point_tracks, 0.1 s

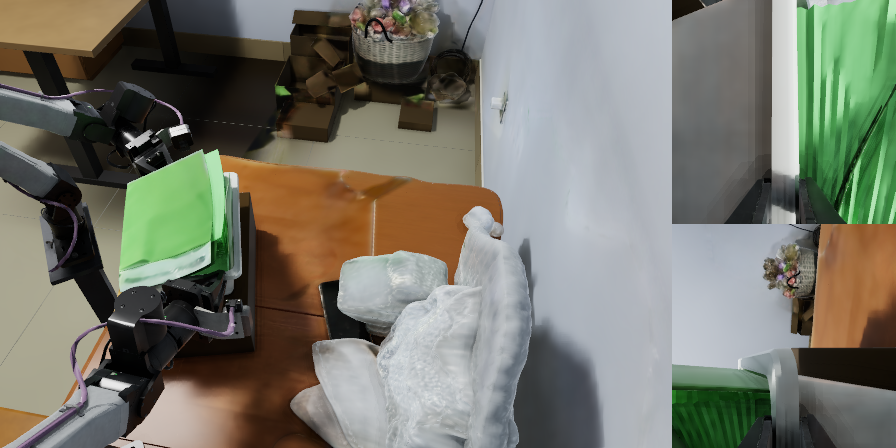R -191 91 844, 39 -51 76, 4 84 55, 10. L -318 -88 1012, 74 59 -33, 3 -52 -86, 10. Camera 877, 0 -68 -74
0: (171.8, 329.2, 0.752)
1: (217.1, 272.4, 0.835)
2: (220.1, 287.0, 0.852)
10: (135.3, 145.5, 1.051)
11: (170.8, 174.2, 0.999)
12: (174.5, 183.3, 1.025)

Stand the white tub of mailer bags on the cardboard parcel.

0: (171.7, 329.7, 0.752)
1: (216.4, 269.7, 0.831)
2: (220.7, 291.1, 0.855)
10: (134.3, 145.6, 1.051)
11: (168.3, 169.7, 0.987)
12: (175.4, 187.2, 1.036)
